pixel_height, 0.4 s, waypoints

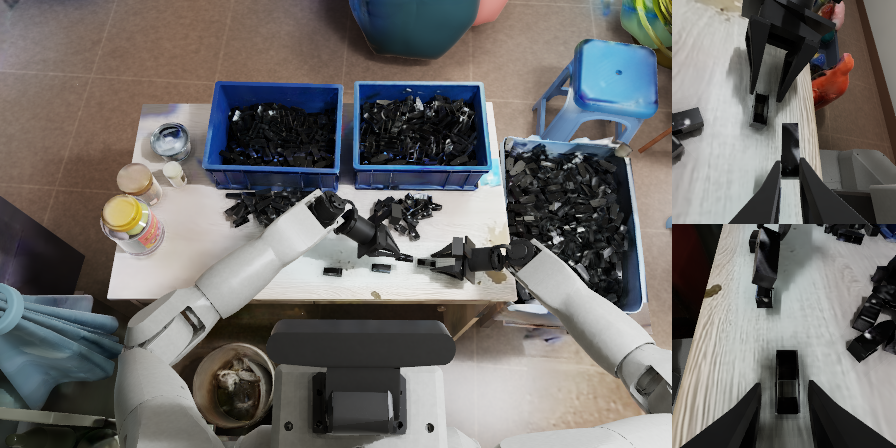R 223 1241 408, -86 50 10, 11 0 99, 33. L 119 1175 414, 76 58 -28, -4 -39 -92, 13. Camera 1268, -2 92 38, 100 2 0

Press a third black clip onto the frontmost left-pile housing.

R434263016500500500501 L395252093500500500487
